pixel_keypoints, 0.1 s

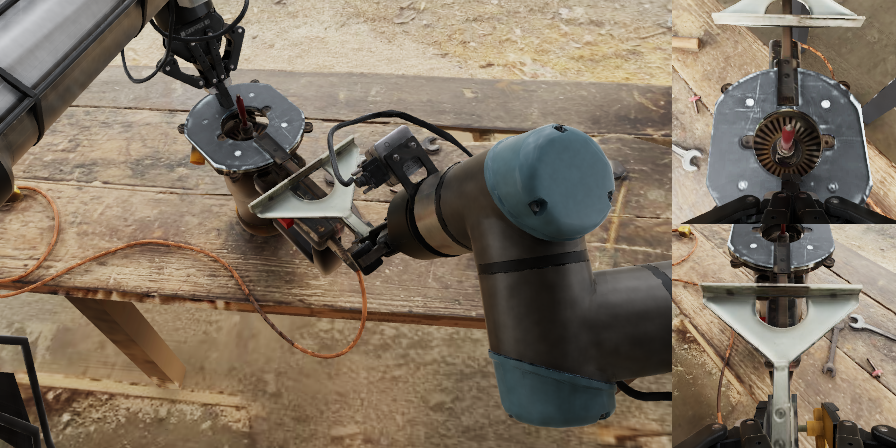R 49 14 636, -29 14 95, 77 -56 32, 47. L -156 -174 751, 29 75 59, -77 55 -33, 1. Camera 756, -5 -56 -83

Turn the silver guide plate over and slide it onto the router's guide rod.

R574480515523513523539495502 L350187500384318501394309499
